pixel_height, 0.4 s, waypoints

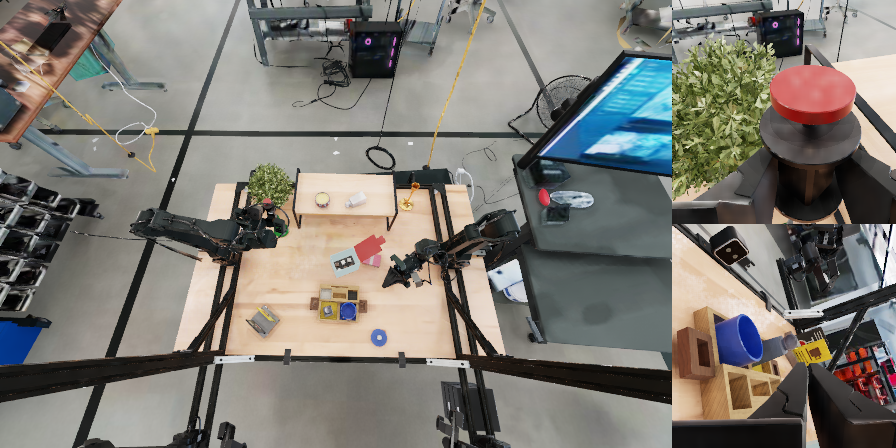R 172 908 179, -79 13 -60, -32 -92 24, 0. L -247 817 442, 27 34 90, 96 -1 -28, 25. Camera 1037, 0 91 42, 100 0 0

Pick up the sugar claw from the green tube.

R385285129500500500500 L262193325500500500486
